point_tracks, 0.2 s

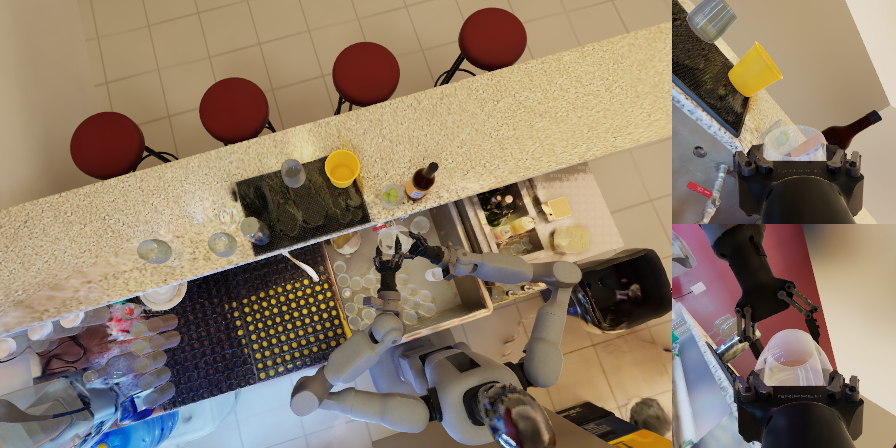R 202 55 1243, -89 -31 -34, 46 -62 -63, 79. L 179 49 1226, 6 -94 32, 58 -23 -78, 80. Camera 1949, 0 -18 -98
0: (422.3, 250.0, 1.283)
1: (386.4, 248.2, 1.274)
2: (402.6, 231.2, 1.211)
10: (388.1, 273.0, 1.187)
11: (399.0, 235.2, 1.187)
12: (378.4, 241.1, 1.265)

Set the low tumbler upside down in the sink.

0: (426.6, 249.1, 1.275)
1: (392.5, 244.1, 1.268)
2: (400.6, 234.7, 1.227)
10: (388.6, 272.7, 1.199)
11: (395.3, 236.4, 1.208)
12: (385.0, 239.4, 1.258)
